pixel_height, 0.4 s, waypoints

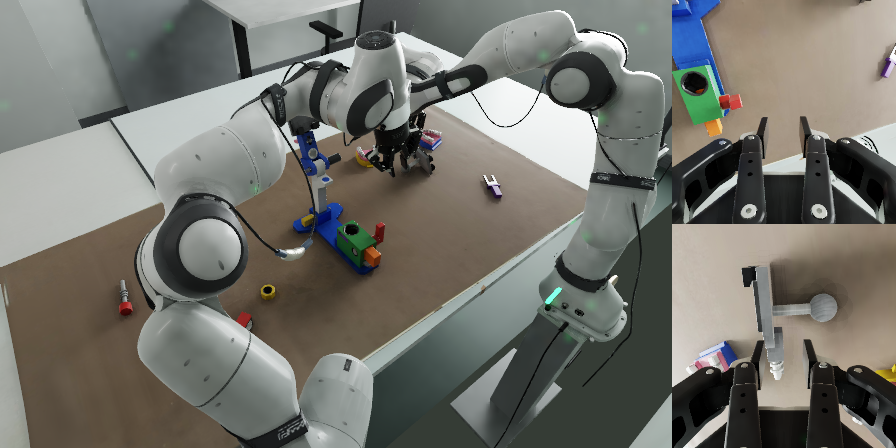R 245 759 1149, 32 94 13, -87 35 -36, 34. L 148 595 789, 23 95 21, 86 -30 42, 33. Camera 868, 0 70 71, 100 0 0

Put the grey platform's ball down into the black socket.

R413140108502496495501 L398168274500500500501
